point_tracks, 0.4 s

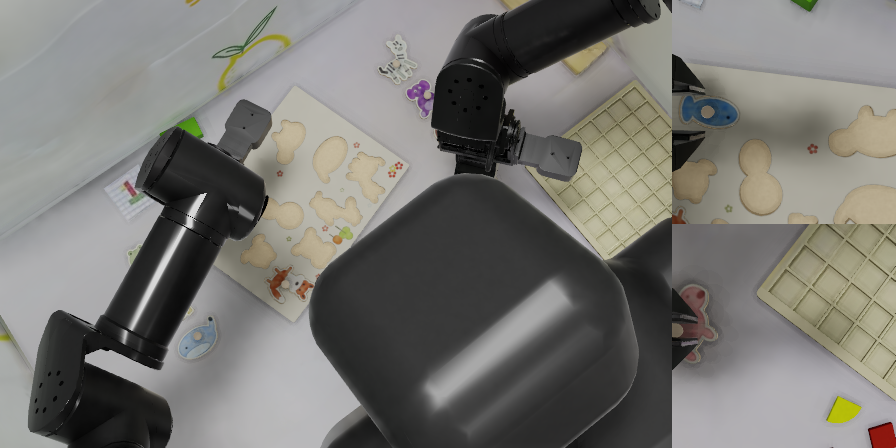R 216 -76 1233, 19 20 96, -28 95 -15, 11. L -160 -13 1195, 0 16 99, 88 47 -8, 27. Camera 1236, 0 -16 -99
0: (480.1, 148.8, 1.118)
1: (484.9, 162.7, 1.235)
2: (479.6, 182.3, 1.231)
10: (211.6, 199.2, 1.076)
11: (238.5, 222.6, 1.193)
12: (209.9, 207.3, 1.197)

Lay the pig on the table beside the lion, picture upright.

0: (481.0, 149.7, 1.119)
1: (485.1, 166.9, 1.235)
2: (481.7, 179.7, 1.233)
10: (211.6, 198.2, 1.076)
11: (238.9, 221.7, 1.192)
12: (209.5, 205.9, 1.196)
